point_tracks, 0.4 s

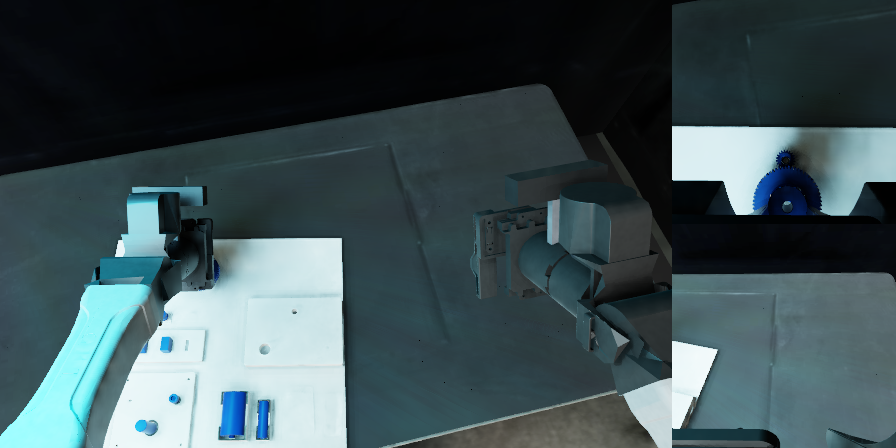R 209 46 625, -17 -32 93, 98 -18 11, 73. L -219 79 786, -2 -12 99, 100 -1 2, 29. Camera 794, 1 -45 -89
0: (560.0, 306.4, 0.513)
1: (468.5, 268.1, 0.620)
2: (538.8, 253.8, 0.630)
10: (172.8, 293.8, 0.667)
11: (212.0, 274.1, 0.786)
12: (180.3, 274.5, 0.785)

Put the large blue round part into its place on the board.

0: (559.9, 306.4, 0.513)
1: (468.4, 268.2, 0.620)
2: (538.7, 253.9, 0.630)
10: (163.5, 297.9, 0.659)
11: (194.3, 273.9, 0.778)
12: (181.3, 274.2, 0.777)
